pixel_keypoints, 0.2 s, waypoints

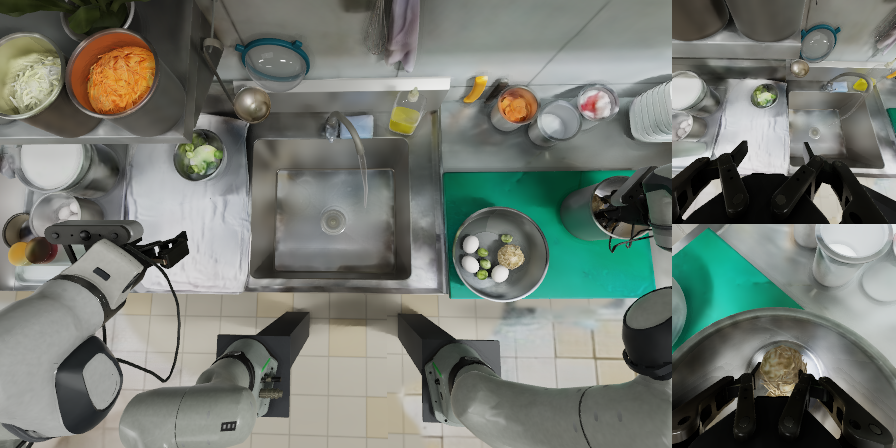R 727 -47 923, -18 -10 98, 72 -69 6, 56. L -338 22 626, 6 -39 92, 100 0 -6, 88. Camera 1018, -5 -12 -99

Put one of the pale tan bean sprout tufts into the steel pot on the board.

R795476510743484510758460508
